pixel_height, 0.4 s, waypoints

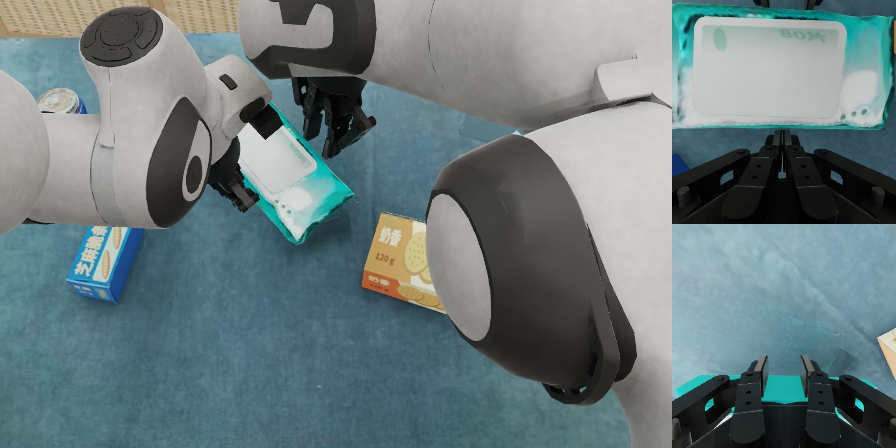R -17 769 531, -16 98 -14, 64 0 -77, 30. L -121 773 451, 16 98 12, 64 -1 -77, 1. Camera 845, 0 88 47, 100 0 0

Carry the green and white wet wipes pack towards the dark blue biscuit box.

R310144075497500502501 L246186074503500498499
